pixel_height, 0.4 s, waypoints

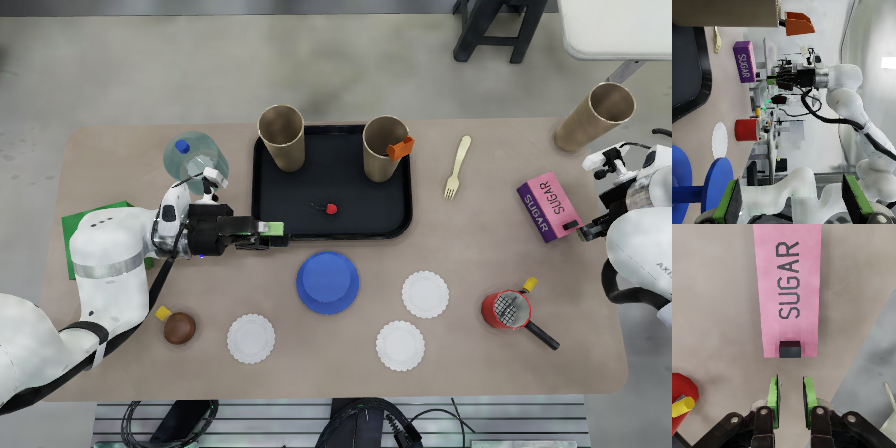R 475 770 183, 0 100 0, 92 0 38, 24. L -90 703 160, 100 0 -1, 0 -100 0, 87. Camera 875, -1 97 25, 100 1 0

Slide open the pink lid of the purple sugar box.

R582235080500500500476 L288236173500500500501
